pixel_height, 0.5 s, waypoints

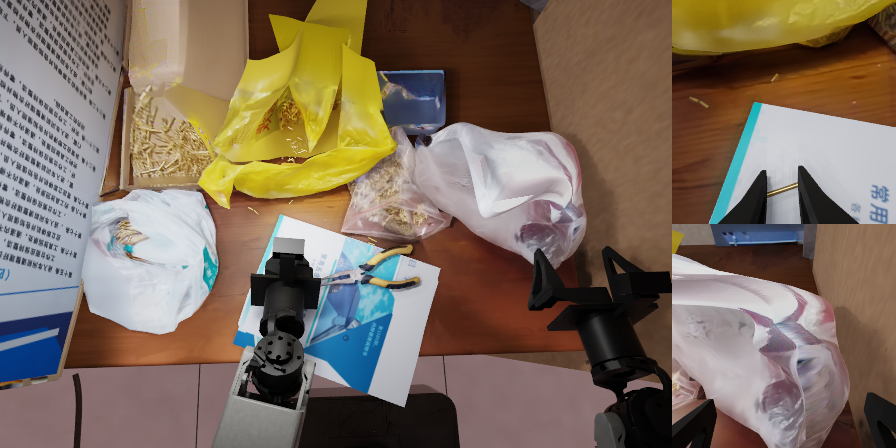R 323 549 96, -2 37 93, 100 0 3, 89. L -73 679 126, -1 59 81, 99 10 -6, 19. Camera 694, 1 97 25, 100 -1 0

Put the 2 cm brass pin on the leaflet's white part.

L290250020502501498511
